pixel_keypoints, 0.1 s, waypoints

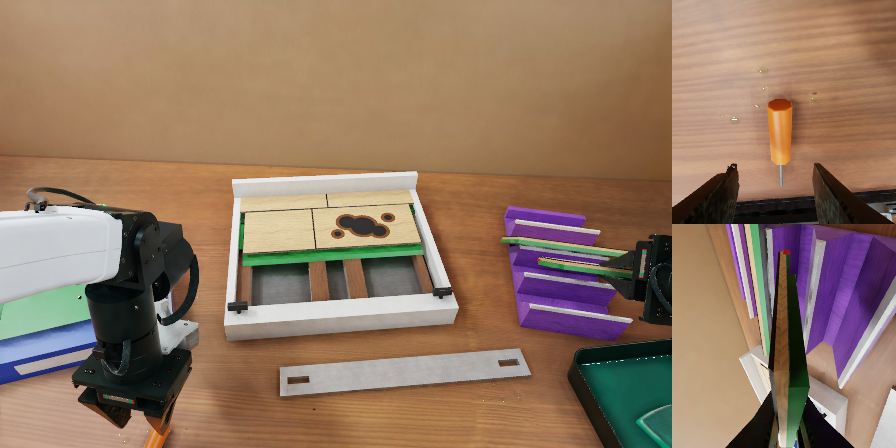R 367 63 603, -25 -3 97, -13 99 0, 12. L -220 225 519, -7 88 48, 98 14 -11, 46. Camera 590, 3 -72 -69

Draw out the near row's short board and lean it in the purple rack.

R845588556761557546759578546 L295674500339800500282782501
